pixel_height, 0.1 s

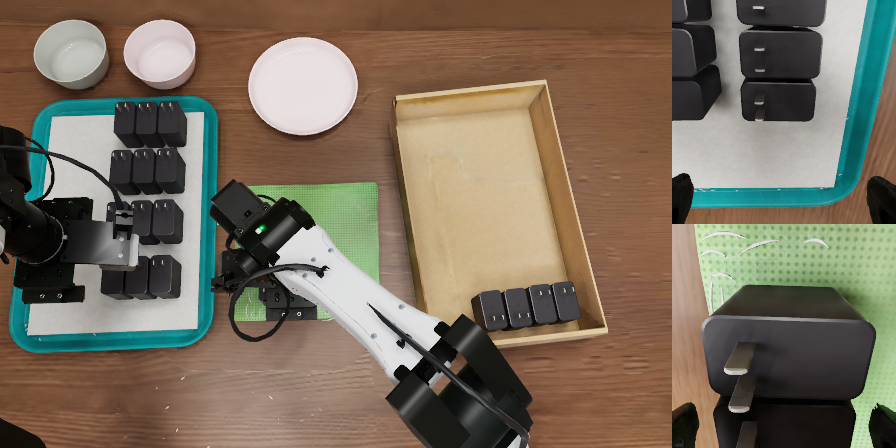R -55 816 152, 1 100 0, -3 1 100, 82. L -333 730 162, -1 100 -2, 3 -2 -100, 83. Camera 877, 1 96 28, 100 -1 0

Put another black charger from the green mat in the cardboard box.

R295281061500500500496 L080262147500500500499
